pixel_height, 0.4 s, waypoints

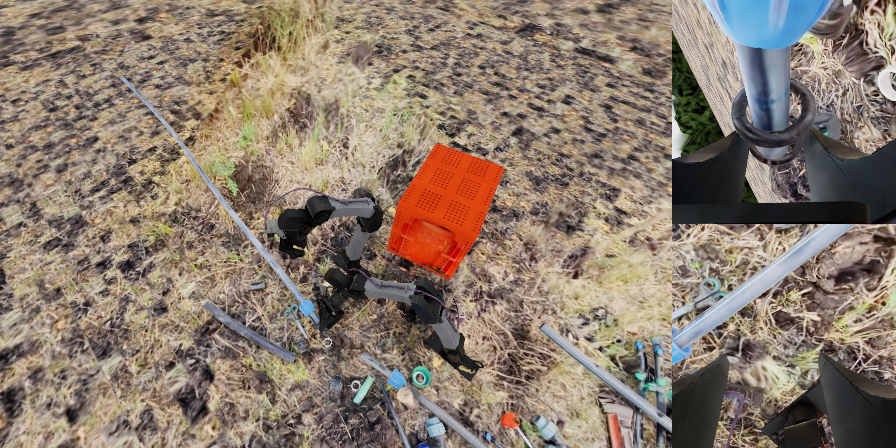R -167 1020 631, -58 81 -4, -9 -1 100, 68. L -47 1190 390, -67 51 -54, 42 86 29, 39. Camera 1324, 0 81 59, 100 0 0

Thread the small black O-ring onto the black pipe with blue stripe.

R292249304500501498501 L324329134497497500461
